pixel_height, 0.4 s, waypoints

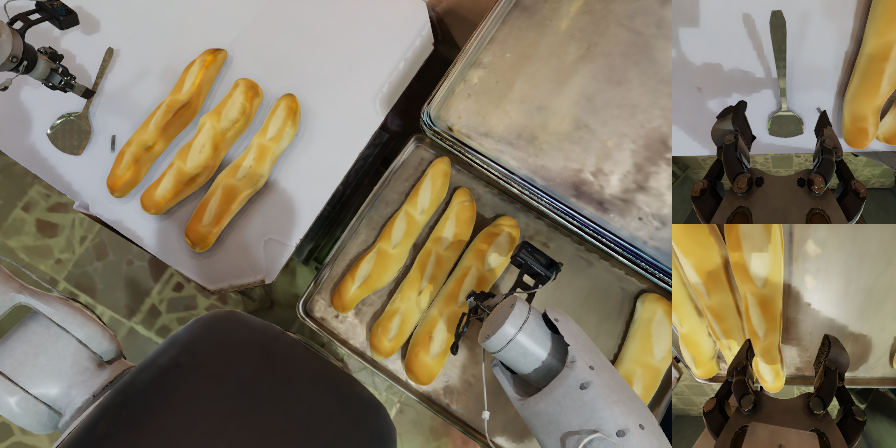R 273 794 39, 16 96 22, 80 0 -60, 89. L -523 792 487, 16 96 22, 81 0 -59, 84. Camera 890, 0 97 24, 100 0 0

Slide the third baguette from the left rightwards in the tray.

R470302094499498500501 L073081097500500500501
